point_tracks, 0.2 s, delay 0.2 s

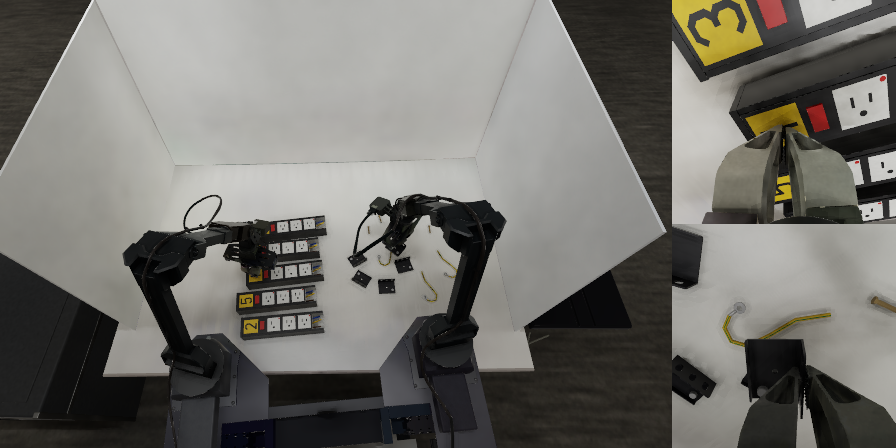R 196 54 1114, 2 51 86, 67 -65 37, 1. L -242 151 1087, -1 62 78, 97 19 -14, 0. Camera 1071, -2 -49 -87
0: (404.7, 221.3, 1.011)
1: (397.2, 243.7, 1.110)
2: (401.3, 239.1, 1.118)
10: (249.0, 251.5, 0.994)
11: (259.1, 274.7, 1.086)
12: (252.9, 273.3, 1.089)

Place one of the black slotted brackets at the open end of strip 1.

0: (366.8, 235.8, 0.990)
1: (361.8, 256.1, 1.091)
2: (367.6, 253.4, 1.096)
10: (248.9, 252.2, 0.996)
11: (259.0, 275.3, 1.088)
12: (252.8, 273.9, 1.091)
